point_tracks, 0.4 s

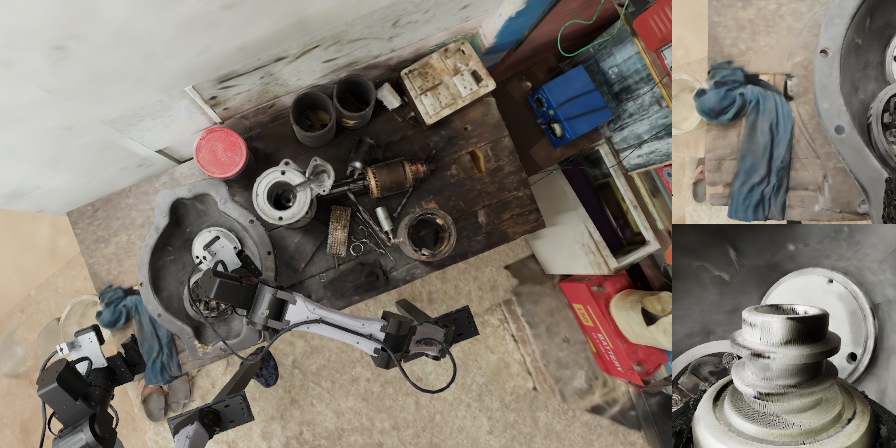R -250 95 1173, -51 -24 83, 73 -63 27, 59. L -451 249 1072, -17 -40 90, 94 -34 2, 93. Camera 1404, 0 -5 -100
0: (242.3, 285.7, 1.074)
1: (208.1, 279.2, 1.162)
2: (236.2, 255.7, 1.183)
10: (97.3, 389.0, 0.964)
11: (138.0, 338.4, 1.073)
12: (84.5, 357.9, 1.071)

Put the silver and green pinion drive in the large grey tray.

0: (214.3, 281.8, 1.126)
1: (188.9, 263.7, 1.214)
2: (203.4, 254.8, 1.225)
10: (97.3, 389.0, 0.964)
11: (138.0, 338.4, 1.073)
12: (84.5, 358.0, 1.071)
